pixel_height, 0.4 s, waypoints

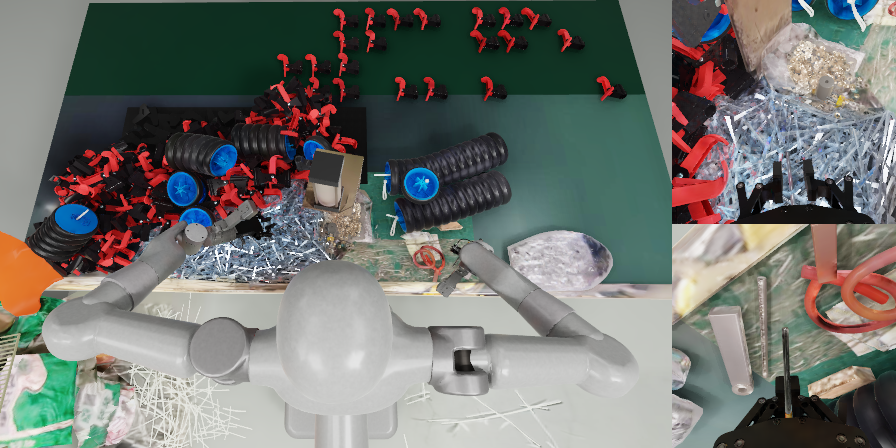R 405 1209 271, 17 95 25, -83 0 55, 5. L -233 1123 357, 68 62 39, 49 0 -87, 19. Camera 1281, -1 95 30, 100 1 0

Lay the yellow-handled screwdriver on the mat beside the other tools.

R460256051500500500495 L269223158500500500501
